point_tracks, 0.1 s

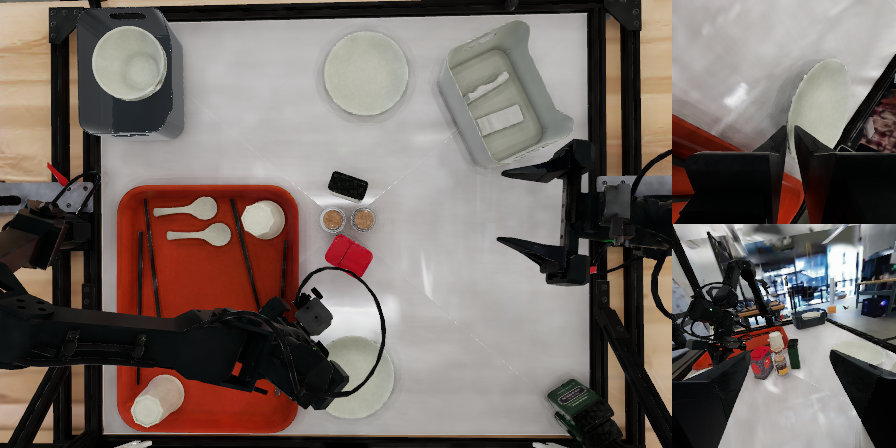R 221 -22 518, -99 -13 8, 14 -98 17, 80. L -27 213 666, 44 35 83, 62 54 -56, 6. Camera 697, -3 0 -100
0: (607.5, 219.3, 0.508)
1: (506.3, 245.7, 0.510)
2: (511.9, 169.8, 0.526)
10: (278.4, 346.8, 0.566)
11: (324.3, 359.7, 0.658)
12: (314.7, 348.2, 0.673)

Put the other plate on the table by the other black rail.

0: (607.6, 219.3, 0.508)
1: (506.3, 245.7, 0.510)
2: (511.9, 169.8, 0.526)
10: (278.5, 346.7, 0.567)
11: (327.5, 363.4, 0.654)
12: (311.3, 344.1, 0.679)
